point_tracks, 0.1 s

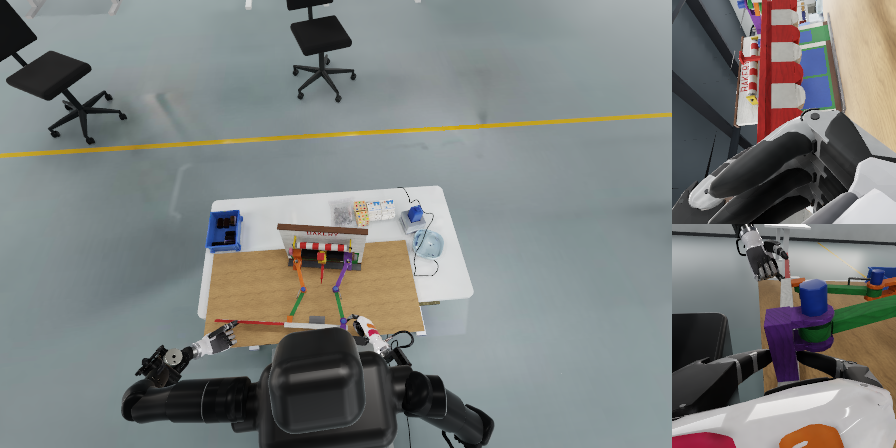R 24 380 1110, -96 7 26, 5 -90 43, 17, tips -24 124 188, -26 164 194, -32 130 140, -50 131 137, -69 135 136. L -380 376 1171, 74 -65 20, -1 28 96, 39, tips 25 118 191, 27 176 196, 33 132 138, 50 134 137, 68 137 134. Camera 1314, 0 -49 -87
0: (375.5, 328.8, 1.079)
1: (342.5, 333.5, 1.102)
2: (342.9, 322.9, 1.118)
3: (-0.024, 0.124, 0.188)
4: (-0.026, 0.164, 0.194)
5: (-0.032, 0.130, 0.140)
6: (-0.050, 0.131, 0.137)
7: (-0.069, 0.135, 0.136)
10: (211.9, 344.2, 1.148)
11: (239.6, 321.4, 1.200)
12: (235.0, 321.9, 1.143)
13: (0.025, 0.118, 0.191)
14: (0.027, 0.176, 0.196)
15: (0.033, 0.132, 0.138)
16: (0.050, 0.134, 0.137)
17: (0.068, 0.137, 0.134)

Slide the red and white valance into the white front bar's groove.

0: (375.5, 328.8, 1.079)
1: (342.5, 331.0, 1.106)
2: (342.8, 325.3, 1.115)
10: (212.6, 344.0, 1.148)
11: (238.8, 321.4, 1.181)
12: (237.3, 321.5, 1.162)
